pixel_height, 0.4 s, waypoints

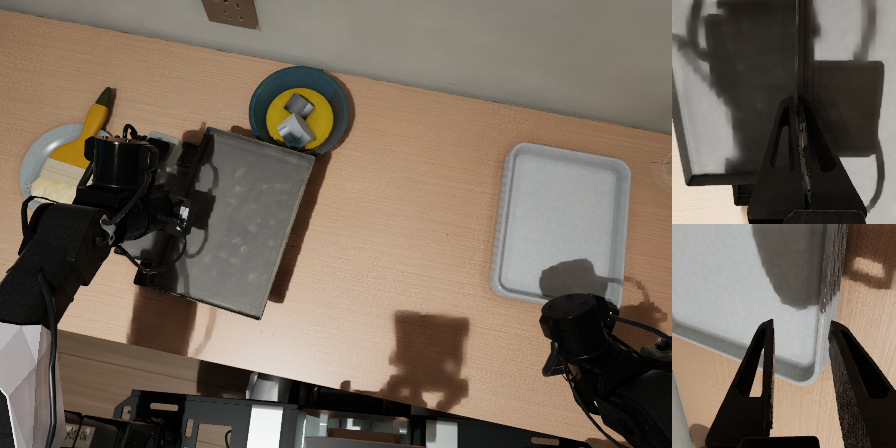R 346 739 30, 30 84 46, -16 52 -84, 28. L -235 733 194, 13 92 38, 96 -1 -30, 2. Camera 865, 0 98 21, 100 0 0

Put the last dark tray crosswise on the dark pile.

R577314125500500500501 L146203092502496500498
